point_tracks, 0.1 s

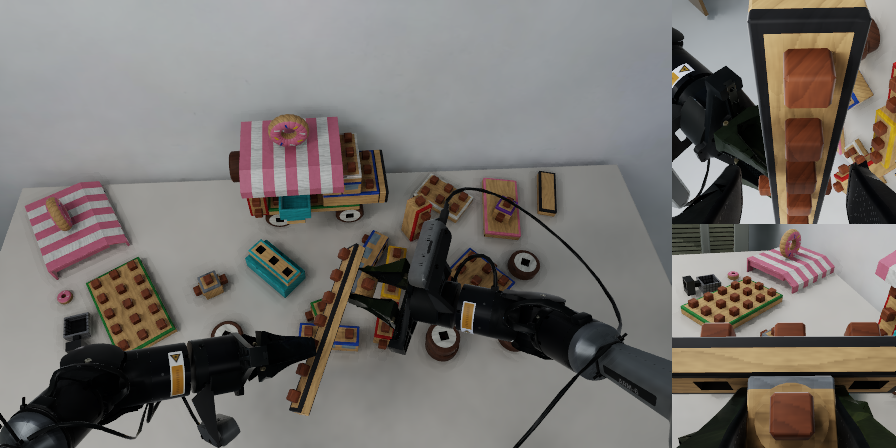R 34 83 674, -90 -13 42, 32 -85 41, 31. L -47 153 614, 89 -4 45, -42 26 87, 45. Camera 800, 0 -54 -84
0: (450.9, 304.8, 0.624)
1: (355.4, 304.2, 0.663)
2: (366.9, 269.6, 0.684)
10: (196.5, 367.3, 0.560)
11: (288.0, 351.4, 0.642)
12: (307.1, 349.2, 0.586)

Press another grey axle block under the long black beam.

0: (450.9, 305.0, 0.624)
1: (359.0, 293.5, 0.670)
2: (363.5, 279.9, 0.678)
10: (199.0, 367.5, 0.561)
11: (290.0, 351.8, 0.643)
12: (309.5, 349.3, 0.586)
